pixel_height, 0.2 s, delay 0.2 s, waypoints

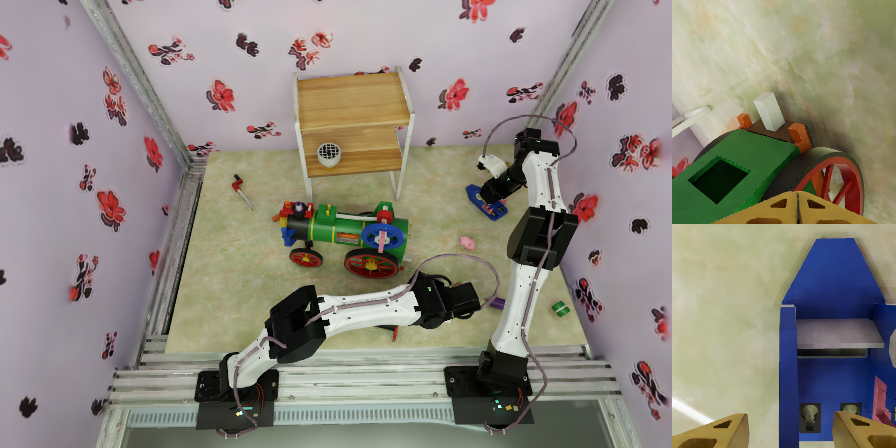R 446 880 639, -14 97 20, 83 1 56, 35. L 179 844 343, 5 75 66, -45 61 -65, 0. Camera 961, -2 85 53, 100 2 0

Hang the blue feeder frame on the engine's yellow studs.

R490195075501502501501 L415284118500499500500
